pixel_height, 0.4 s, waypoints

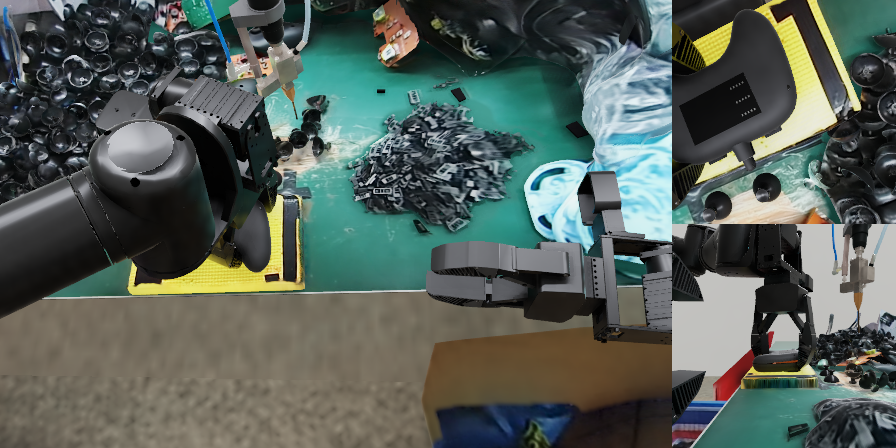R 75 645 263, -99 0 11, 0 100 0, 57. L -129 703 340, 0 100 0, 42 0 91, 66. Camera 710, -4 90 44, 100 4 0

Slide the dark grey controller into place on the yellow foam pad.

R434273065500500500499 L249232007500500500517
